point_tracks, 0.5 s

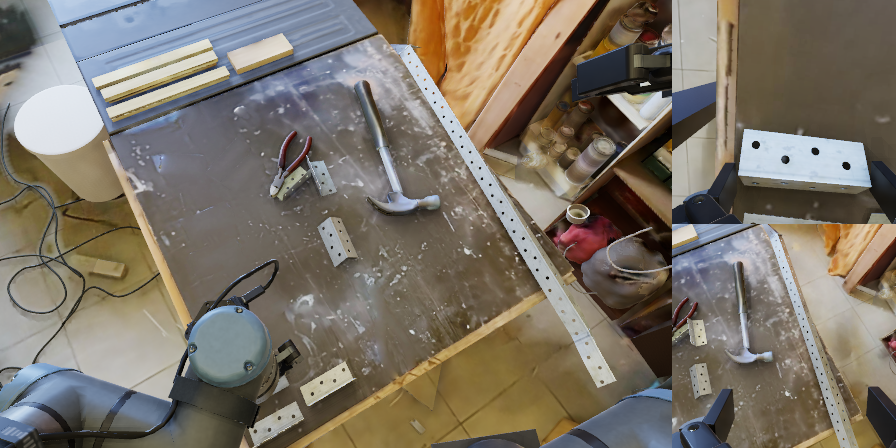R 275 -131 460, -11 -6 99, 99 -7 10, 87. L -119 249 724, -6 44 90, 81 -50 30, 88. Camera 779, 6 -44 -90
0: (735.5, 52.2, 0.341)
1: (566.7, 91.7, 0.454)
2: (669.5, 87.3, 0.465)
10: (250.4, 374.8, 0.616)
11: (288.2, 366.1, 0.740)
12: (227.5, 408.4, 0.708)

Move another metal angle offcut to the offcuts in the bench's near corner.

0: (735.5, 52.2, 0.341)
1: (566.6, 91.7, 0.454)
2: (669.6, 87.3, 0.465)
10: (248.8, 350.0, 0.559)
11: (290.6, 346.6, 0.682)
12: (223.2, 389.0, 0.651)
